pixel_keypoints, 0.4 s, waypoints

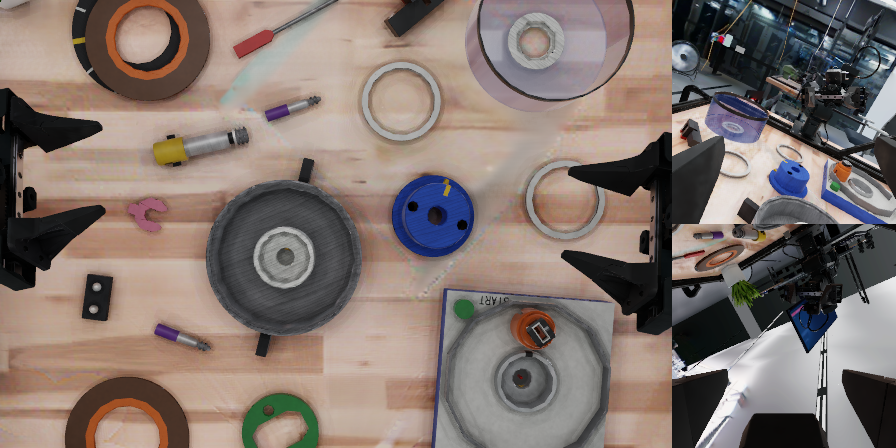R 217 -9 648, -98 -21 5, -21 87 -44, 80. L -217 -48 640, 97 -21 -8, 16 90 -41, 80. Camera 856, 0 0 -100

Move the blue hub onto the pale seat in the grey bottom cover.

R838512497711399502694550527
